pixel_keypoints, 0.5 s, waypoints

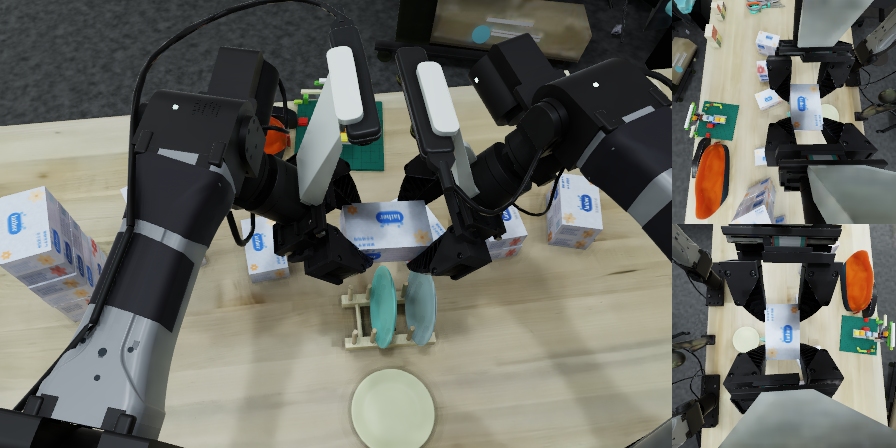R 82 14 623, -62 47 63, -15 -86 49, 61. L 30 7 599, 68 30 67, 11 86 -50, 55. Camera 768, 0 -49 -87

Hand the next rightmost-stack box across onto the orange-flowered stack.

R649434491572548497562480483 L447455505531568494519454515
